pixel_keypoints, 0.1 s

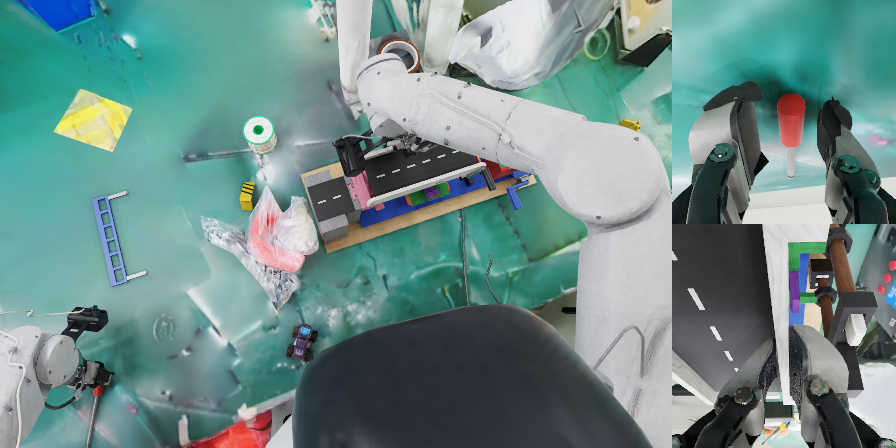R 137 -158 920, 24 13 96, -31 -93 20, 7. L -497 321 979, -3 43 90, 99 10 -2, 33. Camera 1044, 0 -22 -98

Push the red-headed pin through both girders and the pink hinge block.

R563349500571387501568373499 L236716500275731500253727500
